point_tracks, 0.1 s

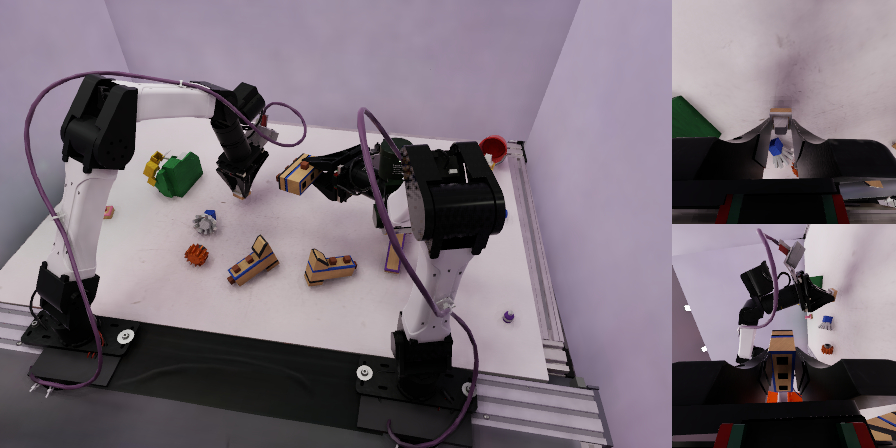R -49 -114 868, -76 -42 50, -1 77 64, 31. L -228 -85 1049, 13 54 83, 84 39 -39, 31. Camera 727, 0 -70 -71
0: (358.9, 189.8, 0.809)
1: (311.2, 155.9, 0.852)
2: (311.9, 177.8, 0.885)
10: (224.3, 155.5, 0.949)
11: (249.5, 192.5, 1.039)
12: (233.7, 185.0, 1.059)

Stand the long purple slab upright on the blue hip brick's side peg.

0: (358.9, 189.8, 0.809)
1: (311.2, 158.5, 0.856)
2: (311.8, 175.5, 0.881)
10: (224.0, 156.5, 0.950)
11: (246.7, 193.5, 1.041)
12: (234.3, 187.6, 1.057)
